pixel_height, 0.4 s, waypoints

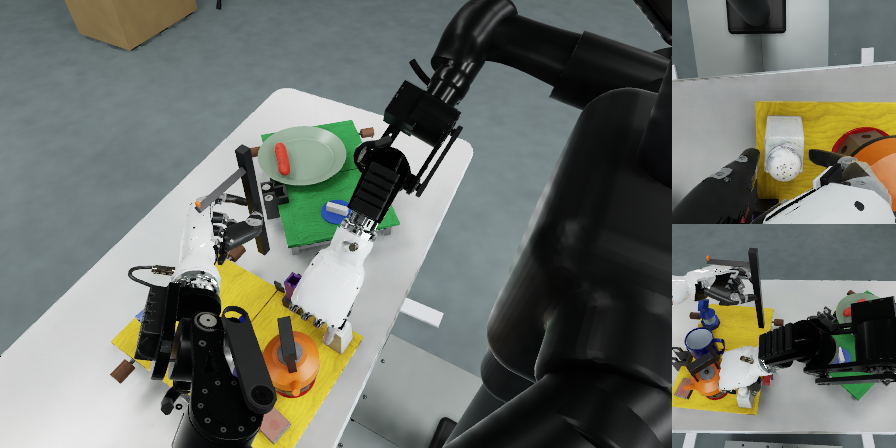R 1 632 323, 8 100 -5, -53 0 -85, 37, tips -16 116 200, -17 169 214, -29 117 165, -49 121 160, -70 124 156. L -119 462 421, 60 18 78, -80 0 61, 14, tips 21 112 205, 22 158 209, 30 114 157, 51 119 153, 72 124 149. Camera 697, 0 77 64, 100 0 0

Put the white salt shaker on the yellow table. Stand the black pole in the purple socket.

R339300109498506501506t500501500 L253206234500500500486t500500500i500500500r500500500
